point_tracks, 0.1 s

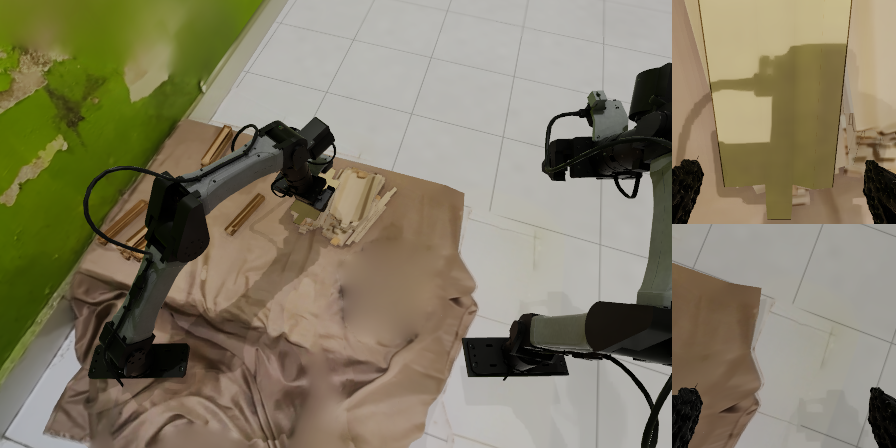R 428 -105 705, 0 1 100, 100 -2 0, 94. L -70 -60 964, 11 39 91, 87 41 -28, 93. Camera 875, 1 -49 -87
0: (620.9, 152.9, 0.585)
1: (541.0, 166.5, 0.705)
2: (603.9, 165.3, 0.705)
10: (297.9, 175.4, 0.854)
11: (327.3, 209.0, 0.948)
12: (288.6, 191.0, 0.980)

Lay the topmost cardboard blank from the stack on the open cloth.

0: (620.9, 152.9, 0.585)
1: (541.0, 166.4, 0.705)
2: (603.9, 165.3, 0.705)
10: (297.1, 176.2, 0.859)
11: (327.6, 208.8, 0.952)
12: (288.7, 191.7, 0.985)
